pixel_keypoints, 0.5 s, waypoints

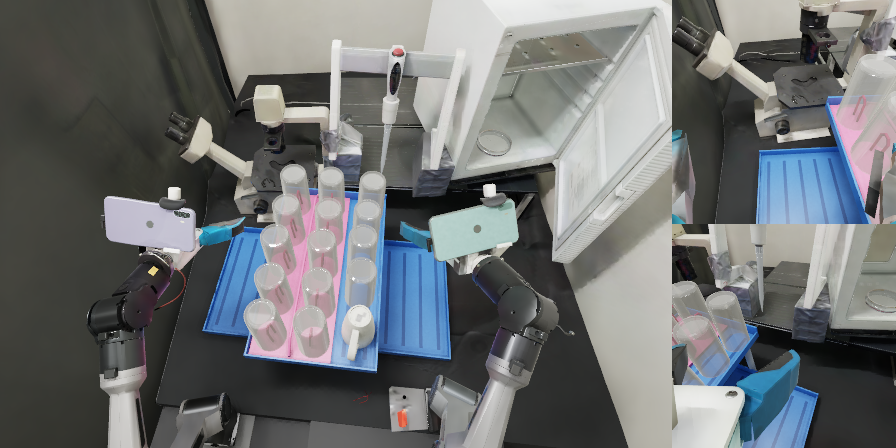R 204 -4 788, -19 -47 86, 97 -19 12, 116. L -277 -20 809, 16 -48 86, 98 13 -11, 116. Camera 993, -1 -56 -83

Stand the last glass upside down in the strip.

done
